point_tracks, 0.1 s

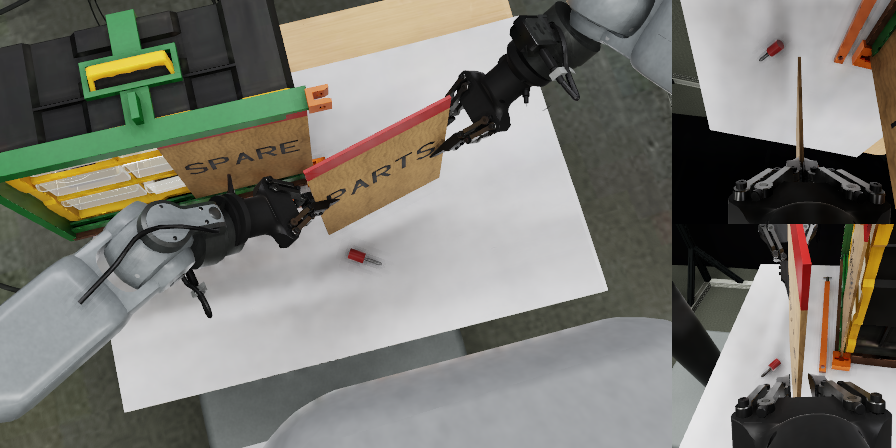R 132 -107 1021, -57 50 65, -45 -86 26, 23. L -3 -33 1017, 72 -18 67, -46 -85 27, 4. Camera 1197, 0 -21 -98
0: (494.1, 92.7, 0.943)
1: (439.4, 159.1, 1.015)
2: (424.4, 133.2, 1.026)
10: (265.5, 214.4, 0.936)
11: (330.0, 192.2, 1.020)
12: (338.2, 207.1, 1.014)

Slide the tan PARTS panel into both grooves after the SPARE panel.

0: (492.2, 95.0, 0.945)
1: (434.3, 155.1, 1.020)
2: (427.1, 143.1, 1.025)
10: (265.5, 214.5, 0.936)
11: (330.8, 193.6, 1.020)
12: (337.4, 205.8, 1.014)
